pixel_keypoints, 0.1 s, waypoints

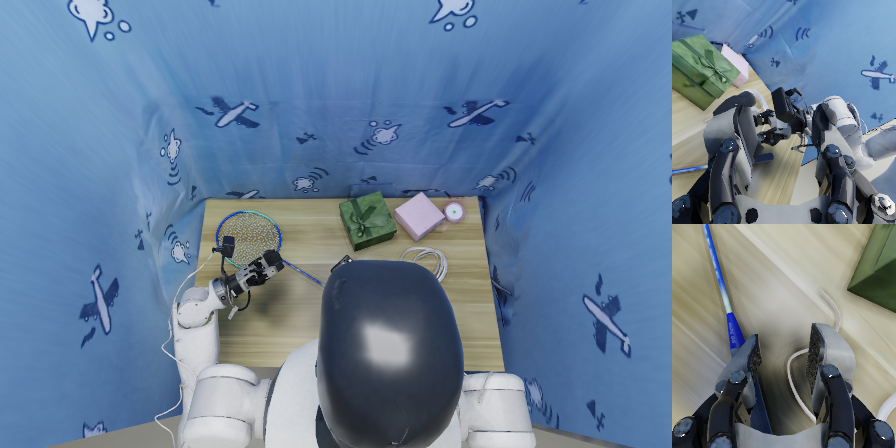R 47 169 1184, -42 -20 89, 72 -67 19, 40. L -156 101 999, 87 -48 10, 25 27 -93, 45. Camera 1244, -1 -38 -92

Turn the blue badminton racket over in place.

R498586535478596530489569538 L426582518458560475464547470
